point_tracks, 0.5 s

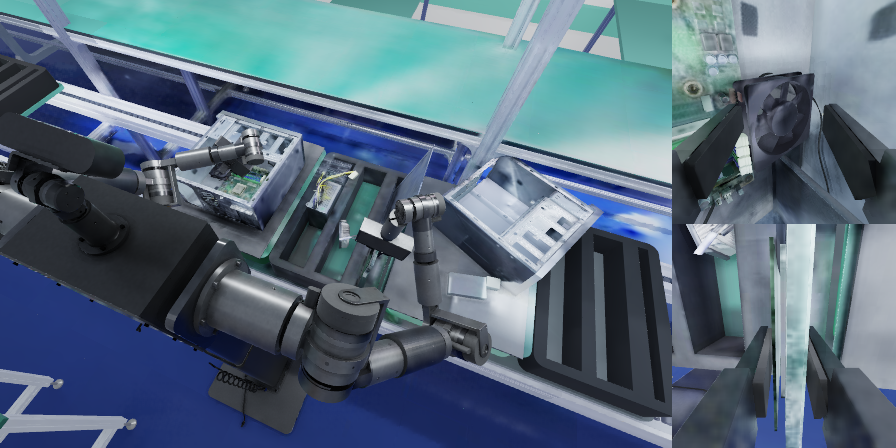R 124 90 1000, -11 40 91, 92 39 -7, 15. L -447 -219 1252, -58 22 79, -73 -58 -37, 45. Camera 1130, 0 -53 -85
0: (384.6, 239.0, 0.891)
1: (370.2, 250.4, 1.001)
2: (380.3, 254.8, 0.999)
10: (232.9, 157.1, 1.157)
11: (216.1, 163.5, 1.240)
12: (230.2, 174.0, 1.264)

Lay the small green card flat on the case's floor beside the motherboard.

0: (384.8, 237.9, 0.886)
1: (371.2, 249.8, 0.996)
2: (379.5, 253.4, 0.994)
10: (232.1, 143.6, 1.064)
11: (214.6, 154.6, 1.147)
12: (230.6, 165.0, 1.169)
